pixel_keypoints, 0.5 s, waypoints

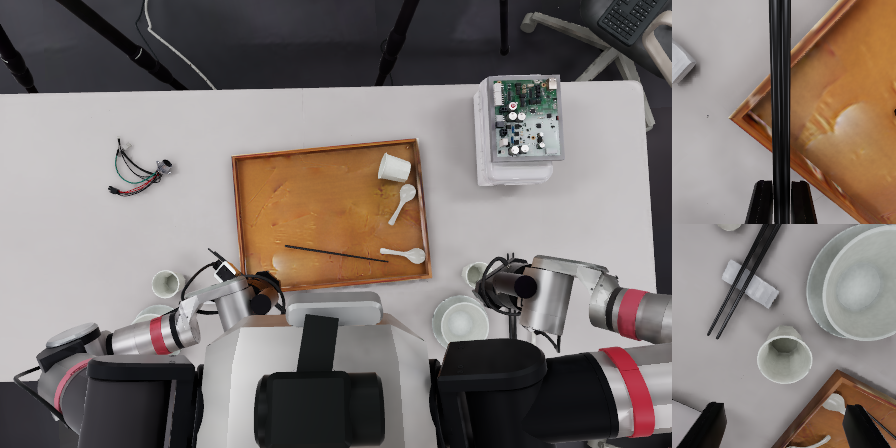R 343 122 946, 0 5 100, -83 56 -3, 79. L -174 164 1020, 1 2 100, 63 -78 2, 9. Camera 1106, 0 -5 -100

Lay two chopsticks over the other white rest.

R679591500676563500637604500 L353664509374645508367646508
